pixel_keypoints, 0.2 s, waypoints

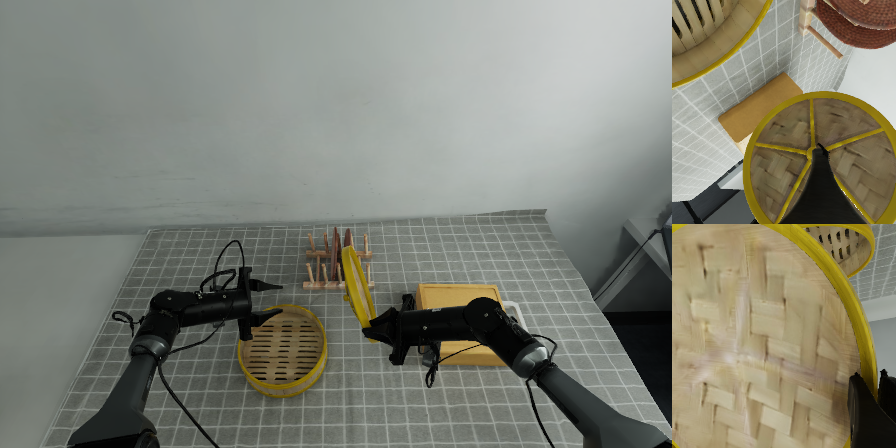R 67 208 699, -82 21 53, -30 62 -72, 10. L -130 162 765, 76 2 65, -3 -100 7, 42. Camera 890, -3 -70 -71

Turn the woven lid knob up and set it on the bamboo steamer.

R594655497536648487532660496 L406614531460587509460626508
